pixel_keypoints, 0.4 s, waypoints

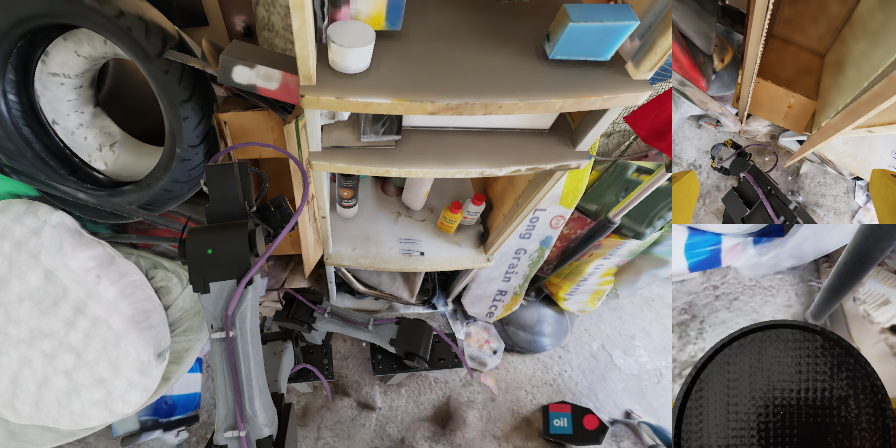R -229 377 1160, -80 17 58, 17 -85 50, 63. L -144 -1 622, -7 -12 99, 89 -45 1, 84. Camera 1349, -2 -51 -86

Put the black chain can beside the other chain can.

R456658471428666478431648461 L410513500449480500397519500
